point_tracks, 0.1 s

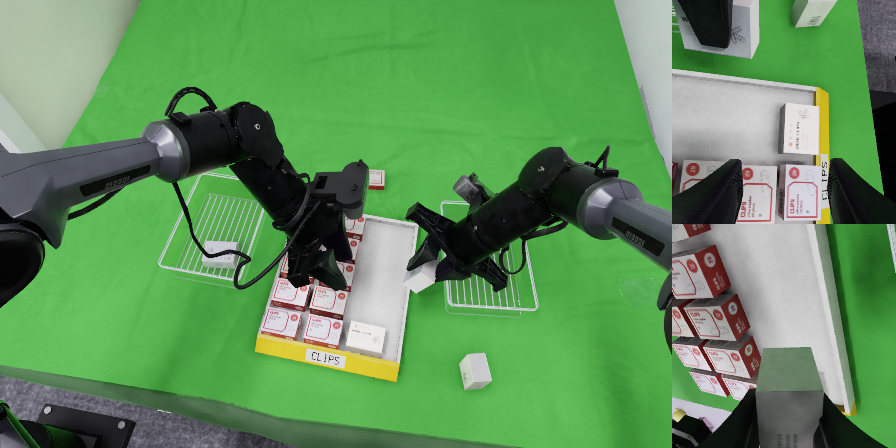R 122 65 643, -54 48 69, 77 61 18, 24. L 9 56 597, 52 68 52, -17 68 -71, 44. Camera 689, 0 -52 -85
0: (487.3, 229.6, 0.560)
1: (410.2, 260.5, 0.639)
2: (433.3, 278.9, 0.647)
10: (290.9, 202.1, 0.534)
11: (338.9, 285.0, 0.574)
12: (346.7, 248.9, 0.620)

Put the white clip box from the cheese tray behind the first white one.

0: (476.0, 232.8, 0.550)
1: (394.6, 262.6, 0.620)
2: (411.0, 276.9, 0.631)
10: (282.0, 192.4, 0.526)
11: (337.5, 275.5, 0.561)
12: (346.5, 239.3, 0.605)
